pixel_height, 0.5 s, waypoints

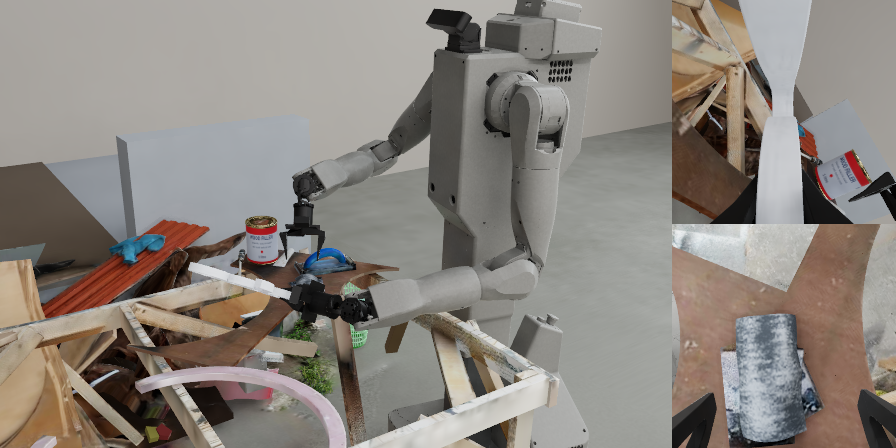R -100 790 1888, -2 87 -49, -100 -2 0, 88. L -132 787 1622, -85 3 52, 27 -84 48, 21. Camera 892, 0 34 94, 100 0 0

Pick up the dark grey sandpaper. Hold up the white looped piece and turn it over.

R305237150496509497502 L288313045551507468479
